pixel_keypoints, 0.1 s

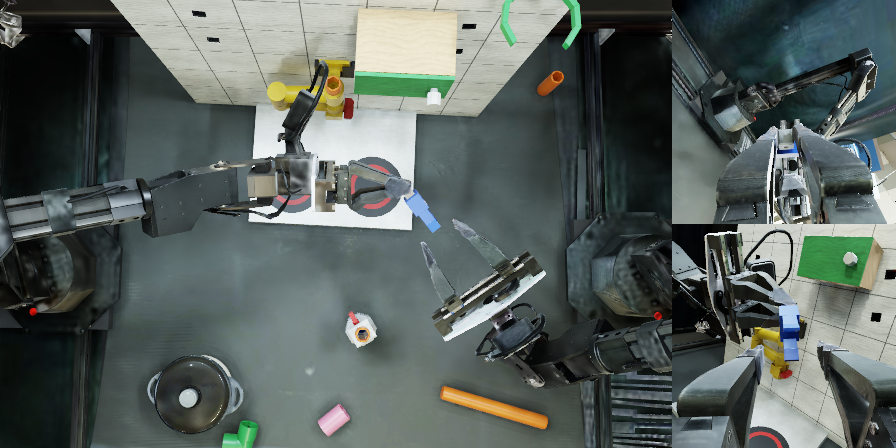R 134 19 699, -62 -77 -17, 79 -59 -17, 40. L 81 -47 687, 100 -2 -2, -1 26 -96, 11. Camera 949, -1 -9 -100

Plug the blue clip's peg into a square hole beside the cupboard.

R653609497578526498620481496 L466447485565446486564440471
